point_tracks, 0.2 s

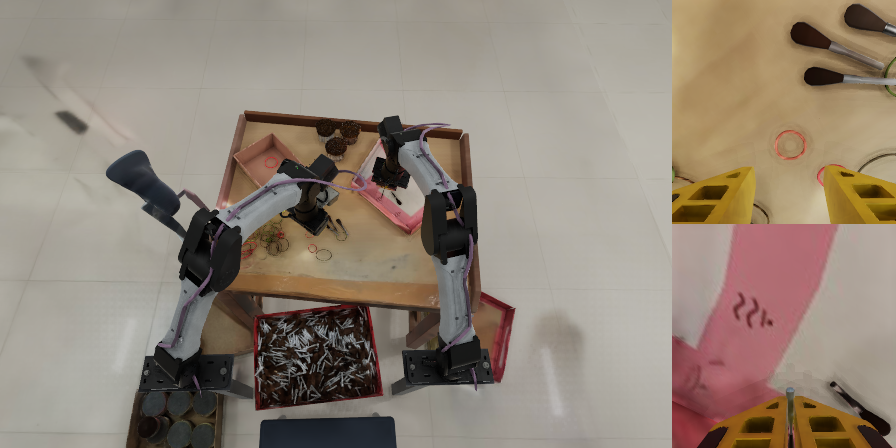R 144 -114 1111, -7 30 95, 95 30 -2, 2. L -70 1 1030, 3 39 92, 79 55 -26, 36. Camera 970, 2 -46 -89
0: (394.5, 166.6, 0.997)
1: (381.8, 183.8, 1.111)
2: (389.1, 186.1, 1.111)
10: (305.2, 204.9, 0.919)
11: (318.1, 230.1, 1.022)
12: (302.1, 218.7, 1.037)

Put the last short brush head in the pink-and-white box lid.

0: (394.3, 169.1, 1.004)
1: (382.4, 186.7, 1.118)
2: (388.9, 188.6, 1.118)
10: (304.8, 205.4, 0.917)
11: (317.0, 231.4, 1.019)
12: (301.2, 220.3, 1.034)
